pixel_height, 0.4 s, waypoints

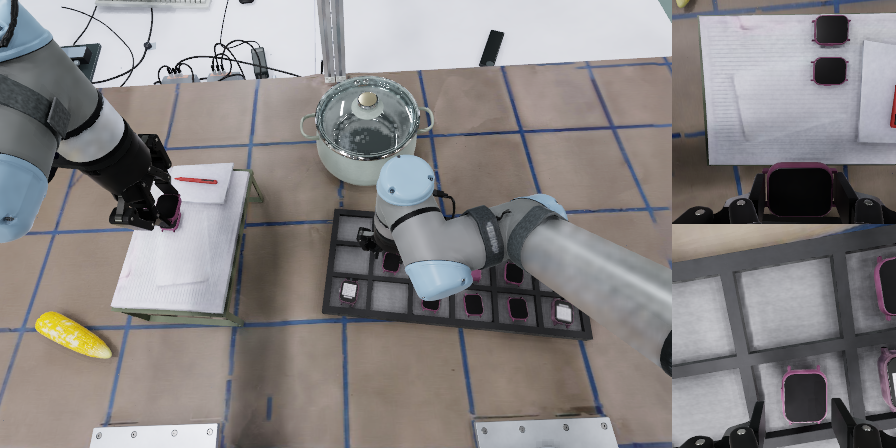R 76 749 259, 1 100 0, 97 -1 -25, 49. L -291 497 259, 0 100 0, 6 0 100, 51. Camera 813, -5 91 41, 100 5 0

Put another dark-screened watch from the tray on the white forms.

R393258059500500500501 L166206316500500500469
